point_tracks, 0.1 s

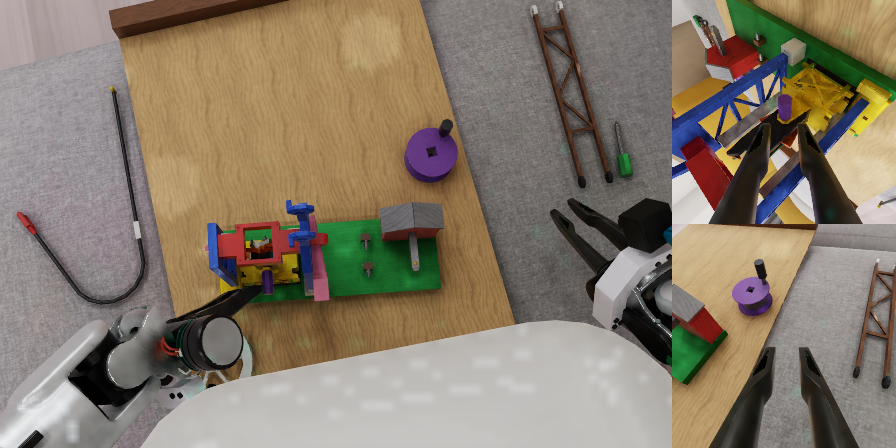R 226 -9 697, -49 -60 64, 84 -51 18, 15. L -87 65 676, 60 -39 70, -69 20 70, 18. Camera 781, 0 -20 -98
0: (665.6, 295.8, 0.620)
1: (554.5, 223.5, 0.694)
2: (583.1, 205.2, 0.700)
10: (143.4, 359.8, 0.592)
11: (231.8, 295.9, 0.689)
12: (255.8, 290.5, 0.663)

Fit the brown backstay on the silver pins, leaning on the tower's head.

0: (661.4, 286.9, 0.625)
1: (555.3, 214.5, 0.702)
2: (585.3, 197.8, 0.708)
10: (135.0, 364.7, 0.588)
11: (225.9, 299.4, 0.684)
12: (248.7, 292.9, 0.658)
